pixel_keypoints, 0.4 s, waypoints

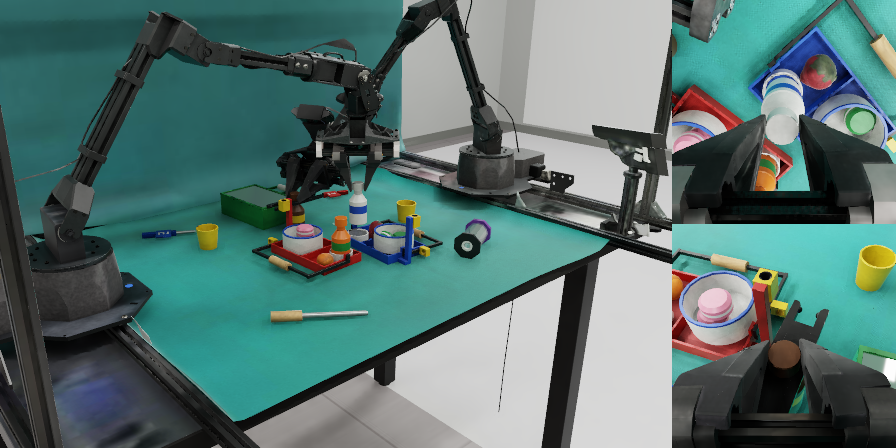R -80 -60 1264, -43 68 -60, -88 -16 45, 20. L 41 -78 1199, 3 86 51, 100 1 -7, 21. Camera 463, 0 -94 -35

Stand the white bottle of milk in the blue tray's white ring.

R486400500466457501454453499 L522361500530449501514449501
